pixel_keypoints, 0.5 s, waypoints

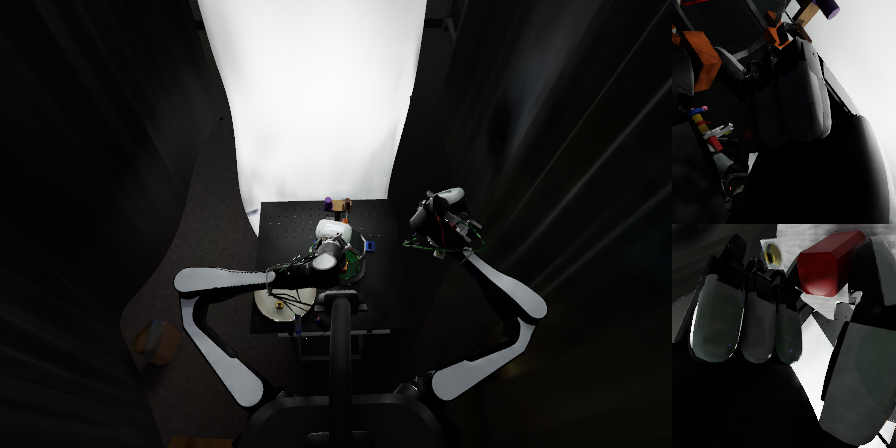R 337 17 1117, 3 58 82, -44 74 -51, 26, tips 39 97 69, 43 48 76, 23 76 1, 39 72 -12, 53 71 -25. L 7 98 1075, 48 51 71, 5 -83 56, 12, tips 33 -92 74, 36 -57 80, 15 -76 10, 30 -76 -4, 44 -76 -15. Camera 1157, 1 -54 -84

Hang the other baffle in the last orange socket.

R623471500614505494612512506t501500500i500500500m500500500r500500500 L482496455506528452504538458t500500500m500500500r500500500
